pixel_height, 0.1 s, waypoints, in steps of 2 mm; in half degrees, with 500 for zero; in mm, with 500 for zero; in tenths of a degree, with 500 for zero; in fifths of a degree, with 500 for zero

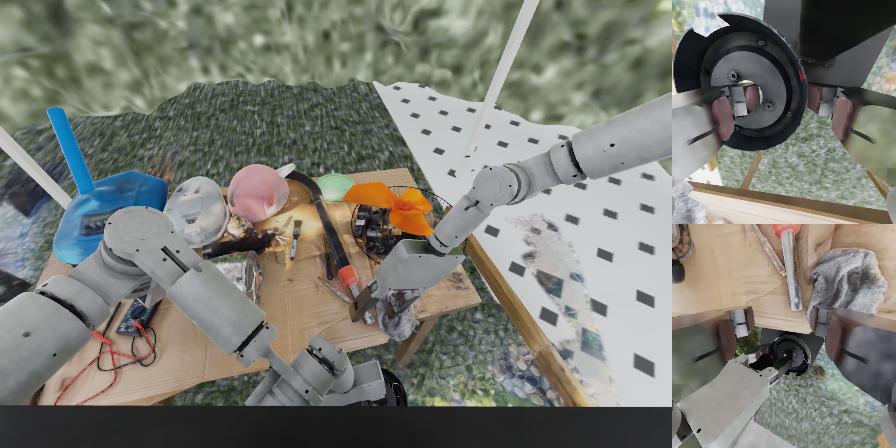R 98 736 314, -35 93 -8, 91 36 19, 100. L 59 901 127, 17 99 -1, -97 17 -19, 62. Base. Head 0 50. Camera 1522, 0 76 64, 100 0 0

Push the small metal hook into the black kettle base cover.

R377313396501500498501 L358407310500500500499 B500500500 E501501
